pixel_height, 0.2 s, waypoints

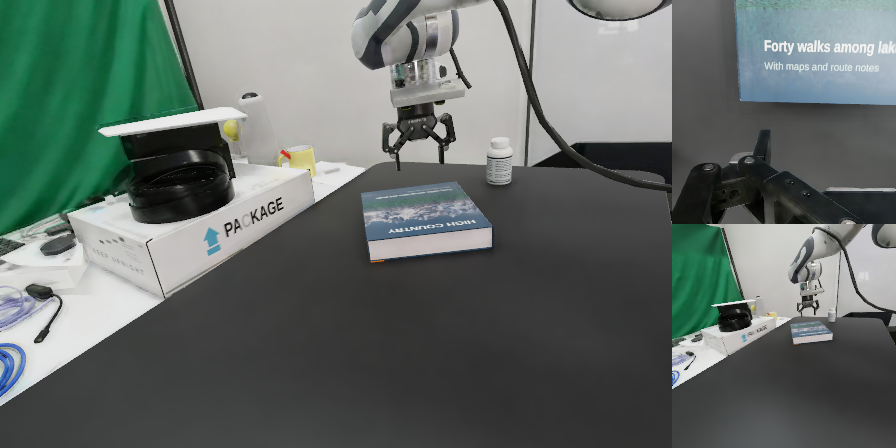R 149 274 871, 2 100 -2, -100 2 -1, 90. Camera 354, -5 40 91, 99 13 0

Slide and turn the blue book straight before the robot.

R418181045502501502501
